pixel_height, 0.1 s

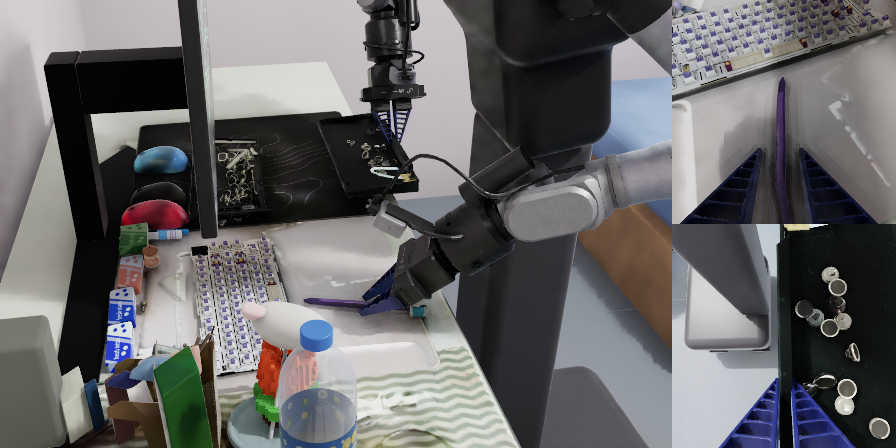R 111 639 1414, 9 86 -50, -98 0 -18, 12. L 42 675 939, -77 62 13, 17 0 98, 36. Camera 688, 0 50 87, 100 0 0

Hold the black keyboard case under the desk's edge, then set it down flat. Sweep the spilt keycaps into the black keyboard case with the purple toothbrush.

R376144046500500501488 L367292031500500500501
